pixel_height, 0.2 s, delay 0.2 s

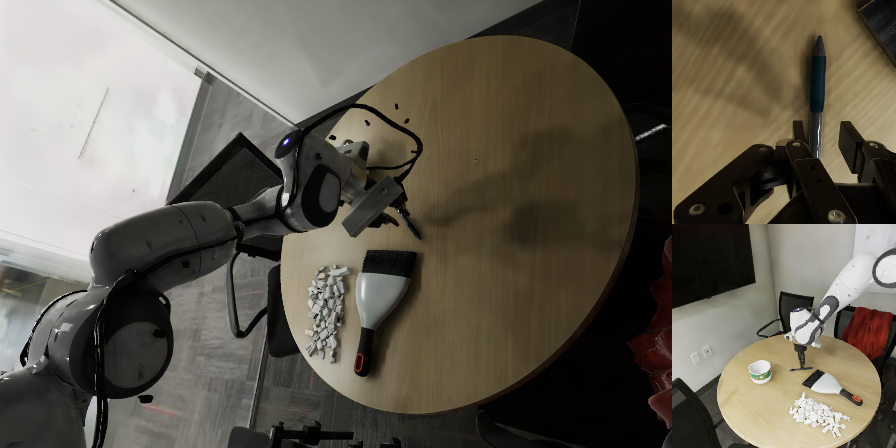R -471 722 492, 0 100 -1, -90 -1 -44, 30. Camera 757, -59 64 48, 73 68 0

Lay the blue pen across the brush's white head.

R403217019502501500501
